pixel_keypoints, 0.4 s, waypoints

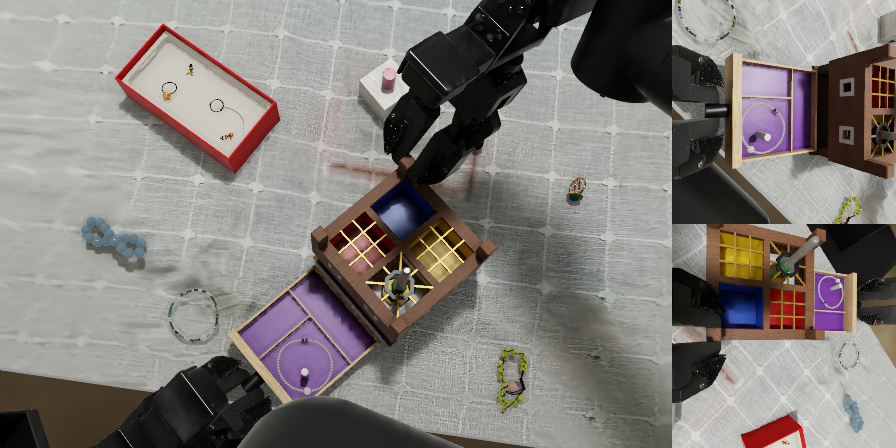R 80 -69 794, -38 55 74, -65 -73 20, 14. L -100 183 815, 47 -18 87, 65 74 -20, 15. Camera 867, 0 -26 -97

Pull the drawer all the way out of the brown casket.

R632291500597438496553368505 L340813500429781496392710504
